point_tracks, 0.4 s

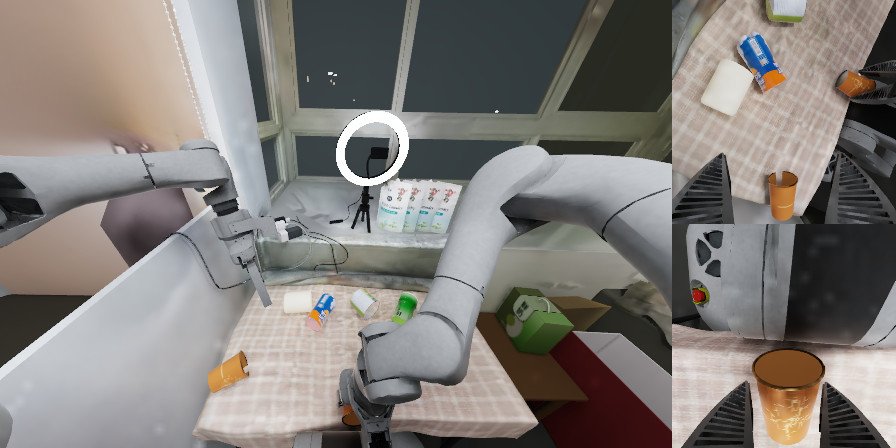R 51 441 485, -6 75 66, -100 0 -9, 77. L -207 191 552, 25 92 30, 47 16 -87, 119. Base. Camera 668, 2 -86 -50
0: (363.7, 391.5, 0.406)
1: (375.5, 398.4, 0.489)
2: (337.2, 401.6, 0.481)
10: (247.4, 254.1, 0.516)
11: (267.5, 303.4, 0.492)
12: (260.2, 280.9, 0.612)
base: (0.000, 0.000, 0.000)

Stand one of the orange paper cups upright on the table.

0: (363.8, 392.1, 0.408)
1: (375.8, 398.9, 0.491)
2: (337.1, 402.2, 0.483)
10: (247.4, 254.1, 0.516)
11: (267.5, 303.3, 0.492)
12: (260.2, 280.9, 0.612)
base: (0.000, 0.000, -0.001)
